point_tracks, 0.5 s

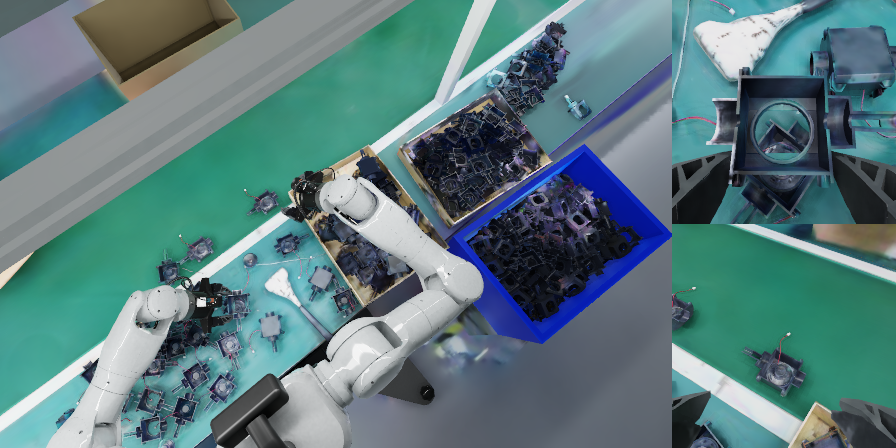R -125 -77 1111, -66 -8 75, 39 -88 25, 79. L -309 238 1147, 49 19 85, 13 95 -28, 55. Camera 1260, 0 -29 -96
0: (318.5, 198.0, 1.021)
1: (284.4, 212.2, 1.098)
2: (299.1, 181.8, 1.123)
10: (197.6, 304.9, 1.045)
11: (230.8, 318.4, 1.137)
12: (229.4, 292.6, 1.158)

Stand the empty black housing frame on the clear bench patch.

0: (300.5, 218.6, 1.042)
1: (272.0, 235.6, 1.124)
2: (284.3, 204.7, 1.150)
10: (204.8, 331.2, 1.027)
11: (237.0, 337.7, 1.122)
12: (237.5, 325.6, 1.132)
